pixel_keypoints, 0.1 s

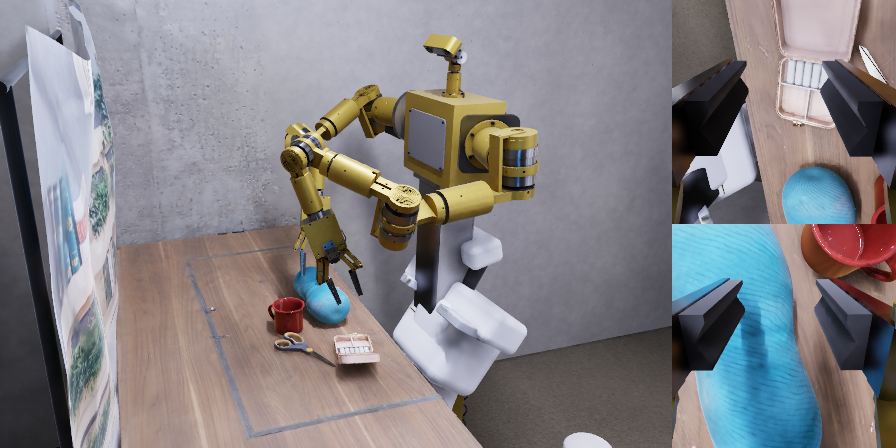R -70 142 1842, -4 100 0, -99 -4 -14, 44. L 31 177 1560, 34 87 37, -92 38 -5, 45. Camera 907, 0 -94 -34

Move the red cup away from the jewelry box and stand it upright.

R478512495488574493463572494 L496545500499614500525597500
